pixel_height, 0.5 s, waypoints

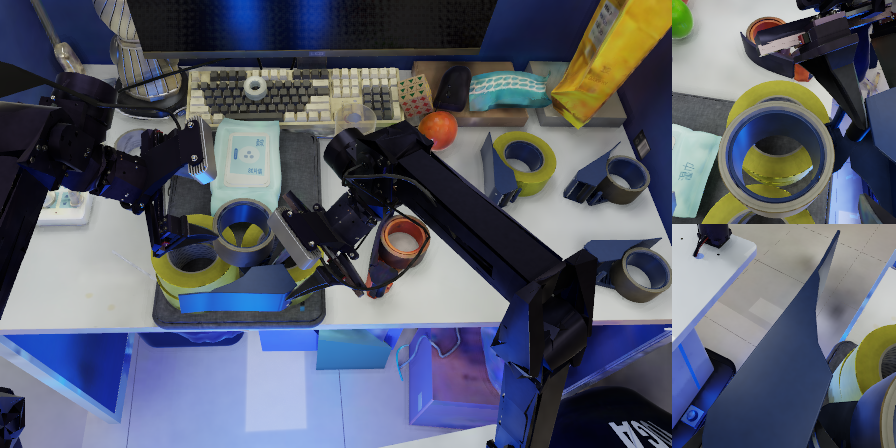R -30 653 301, -70 54 -47, -59 -6 80, 41. L -131 586 372, 71 69 16, 21 1 -98, 87. Camera 858, 5 86 51, 100 -6 0

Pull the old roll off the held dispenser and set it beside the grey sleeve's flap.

R285280204499500499459 L241232194502503499501
